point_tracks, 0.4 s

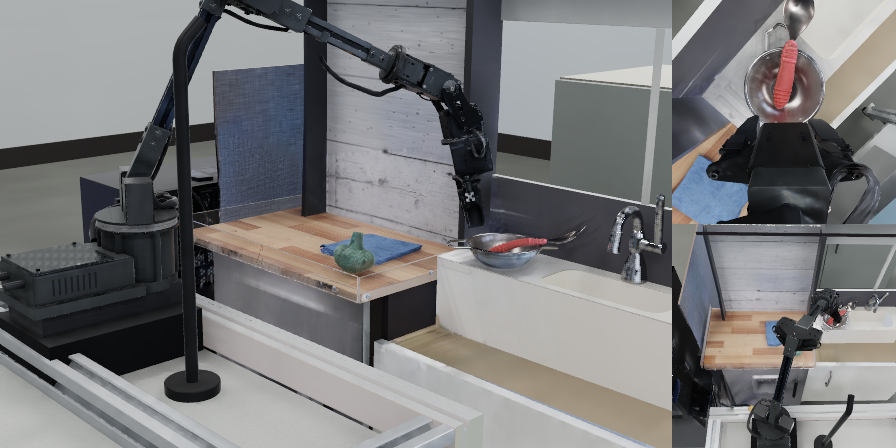R 174 -16 1207, 22 95 22, -7 24 -97, 49. Camera 387, 0 -97 -26
0: (453.3, 120.2, 1.180)
1: (470.1, 205.6, 1.240)
2: (473.7, 217.9, 1.173)

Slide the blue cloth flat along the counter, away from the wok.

0: (418.1, 119.4, 1.200)
1: (424.8, 203.2, 1.266)
2: (438.5, 215.6, 1.199)
